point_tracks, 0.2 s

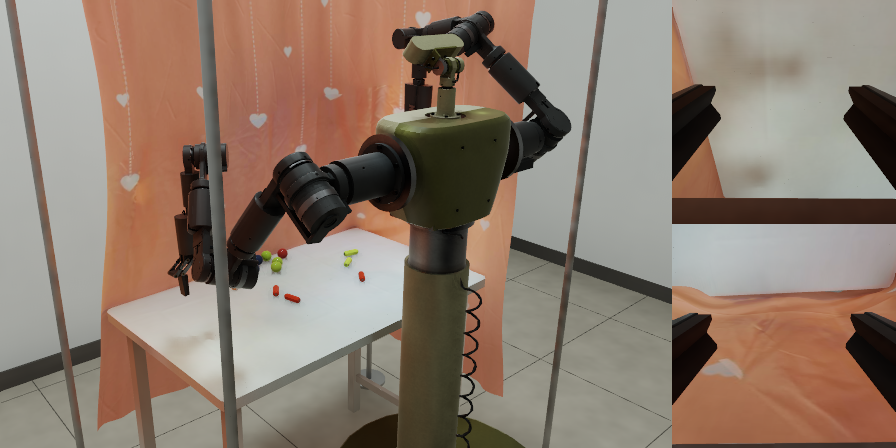R 254 -243 2142, -1 94 33, -65 -26 72, 78. L -338 165 1686, 3 95 31, 75 -23 63, 77. Camera 863, 0 -94 -34
0: (417.5, 110.2, 2.103)
1: (427.2, 150.6, 2.107)
2: (404.7, 145.2, 2.177)
10: (196.9, 244.7, 1.648)
11: (217.8, 284.3, 1.716)
12: (184.0, 295.4, 1.655)

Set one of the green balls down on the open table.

0: (417.5, 110.1, 2.103)
1: (427.2, 150.5, 2.108)
2: (404.8, 145.1, 2.178)
10: (199.4, 243.8, 1.659)
11: (215.3, 284.8, 1.717)
12: (191.6, 292.5, 1.675)
